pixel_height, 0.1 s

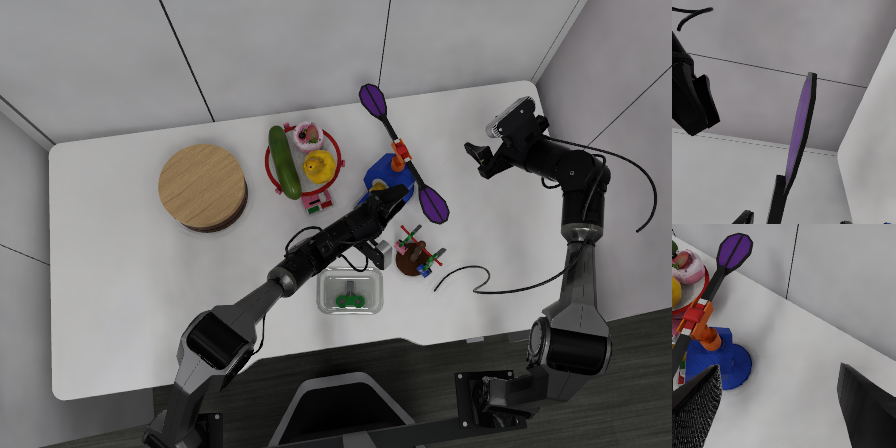R 270 940 428, -45 67 59, 76 -7 65, 69. L 124 1050 346, 81 9 57, -2 99 -13, 47. Camera 1257, 0 96 27, 100 0 0

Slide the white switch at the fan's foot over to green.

R486135317500500500501 L400196221503500498501
